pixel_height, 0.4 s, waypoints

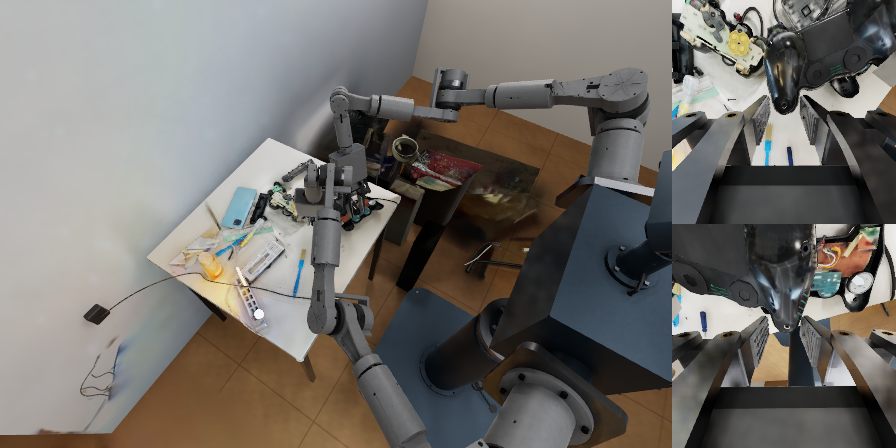R 65 892 581, 17 91 -37, 82 8 57, 35. L -57 888 536, -3 97 23, 100 4 -4, 34. Camera 989, 0 86 51, 100 0 0

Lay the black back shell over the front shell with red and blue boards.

R372192090499463496497 L340213091499463498496
